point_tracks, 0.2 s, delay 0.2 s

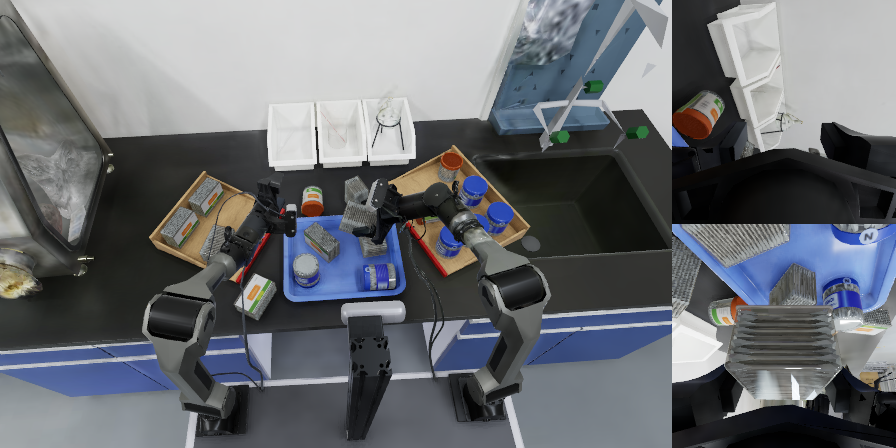R 66 -14 1010, -73 16 67, -28 82 -50, 69. L -145 -86 1033, 31 -67 68, 5 -70 -71, 72. Camera 1032, -1 -55 -83
0: (402.8, 209.5, 0.930)
1: (366.9, 204.4, 1.032)
2: (358.0, 233.2, 0.988)
10: (258.2, 221.5, 0.952)
11: (278.2, 176.2, 1.001)
12: (279.9, 203.5, 1.066)

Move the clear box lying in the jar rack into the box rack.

0: (402.8, 209.4, 0.930)
1: (366.0, 207.1, 1.028)
2: (358.9, 230.2, 0.992)
10: (273.1, 232.7, 0.950)
11: (300.6, 188.6, 0.987)
12: (298.4, 212.9, 1.058)
